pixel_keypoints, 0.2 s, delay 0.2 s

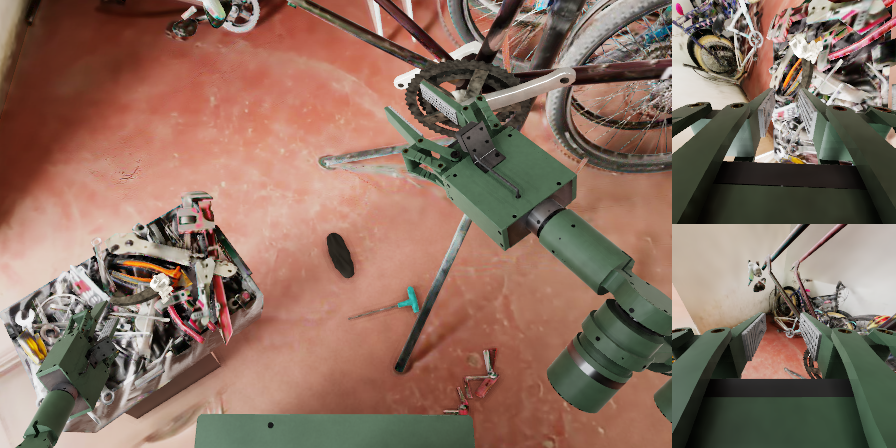R 91 -140 719, -51 -61 61, 81 -58 9, 43. L -416 166 1091, -7 -39 92, 40 83 38, 30. Camera 1557, 0 -43 -90

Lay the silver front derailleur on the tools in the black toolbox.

done
